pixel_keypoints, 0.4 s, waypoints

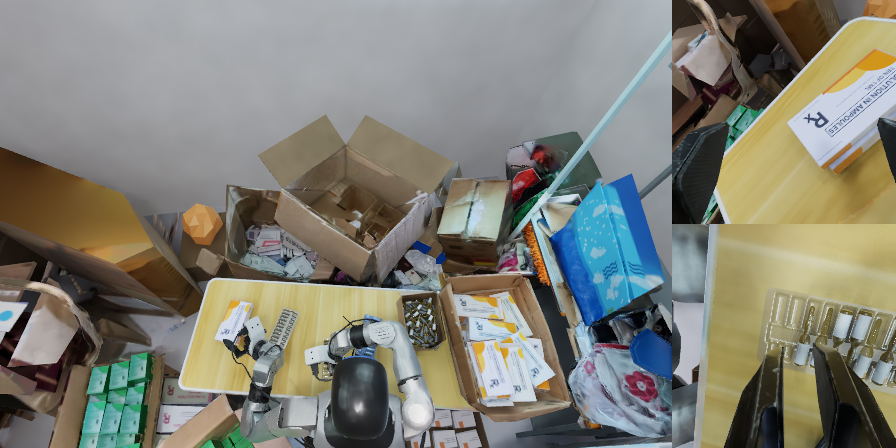R -21 463 1119, -19 68 70, -16 -73 67, 14. L -318 353 1101, -79 -21 58, 62 -24 75, 81. Camera 1249, 0 -57 -82

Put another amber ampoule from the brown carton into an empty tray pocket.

R501646515482665520481655508 L426687500415652503387676497
